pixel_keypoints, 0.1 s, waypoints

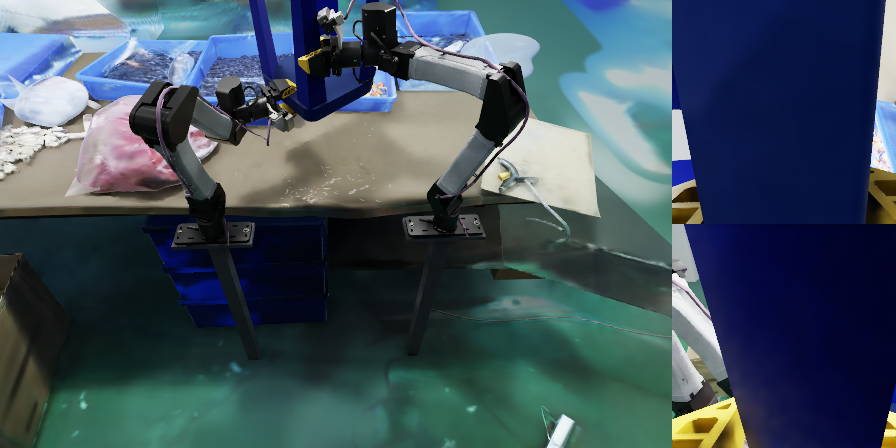R -74 -389 959, -99 1 12, 8 -75 65, 39. L -110 -351 1132, 90 -36 23, 5 62 78, 47. Camera 1520, -1 -69 -72

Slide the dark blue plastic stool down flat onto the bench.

R519241492467245503468238476 L418326493460308472459298503
